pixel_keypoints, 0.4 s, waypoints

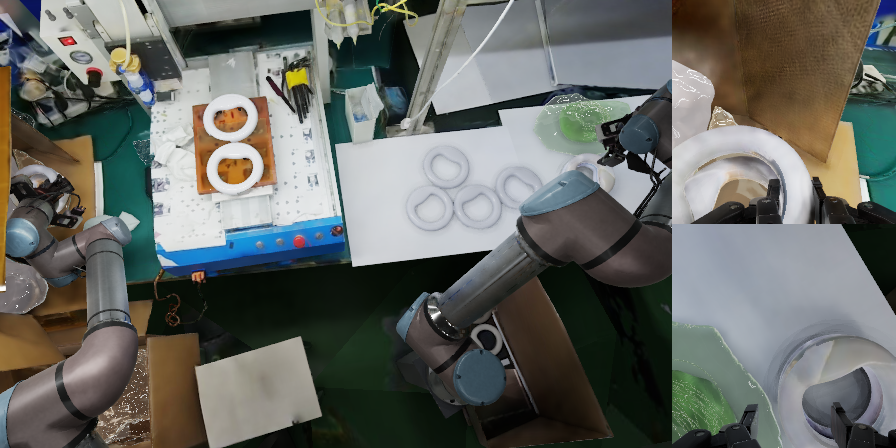R 750 -198 1238, -1 29 96, -42 87 -27, 61. L -774 -116 1222, -26 -49 83, 93 -35 8, 27. Camera 1220, 0 -28 -96

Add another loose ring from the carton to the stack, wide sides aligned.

R794363500770379499763410501 L209467496224434494217438496
